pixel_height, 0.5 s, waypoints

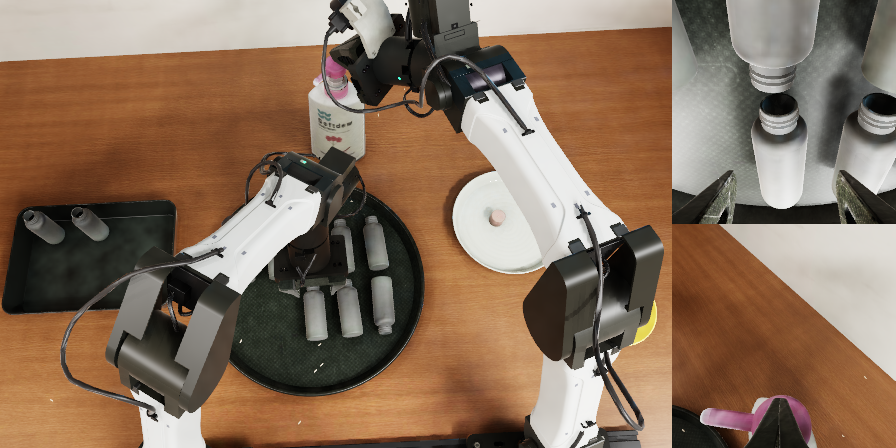R -10 615 491, -71 51 49, 57 0 82, 0. L -50 828 228, 2 96 -27, 100 0 9, 49. Camera 891, -2 93 37, 100 2 0

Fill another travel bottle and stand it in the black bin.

R339056276500500500501 L314300020497501501499
